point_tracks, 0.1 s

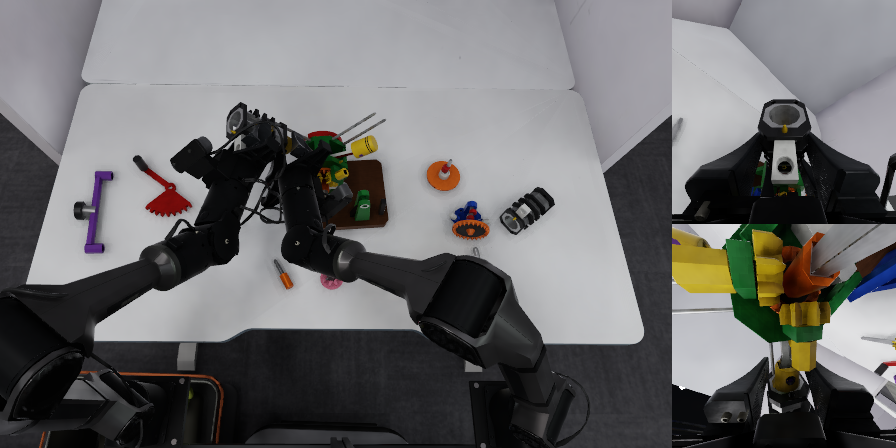R -84 -135 789, -20 -78 60, -68 54 49, 46. L -139 -146 731, 16 -78 60, 72 -33 -61, 54. Camera 849, 2 -39 -92
0: (299.0, 198.4, 0.717)
1: (301.1, 136.6, 0.773)
2: (277.8, 159.9, 0.805)
10: (230.4, 189.4, 0.659)
11: (266.0, 125.9, 0.709)
12: (239.0, 145.9, 0.754)

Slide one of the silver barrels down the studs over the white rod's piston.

0: (299.1, 199.4, 0.716)
1: (301.1, 137.0, 0.770)
2: (277.3, 160.8, 0.803)
10: (230.4, 189.5, 0.659)
11: (258.3, 131.8, 0.721)
12: (246.3, 140.7, 0.741)
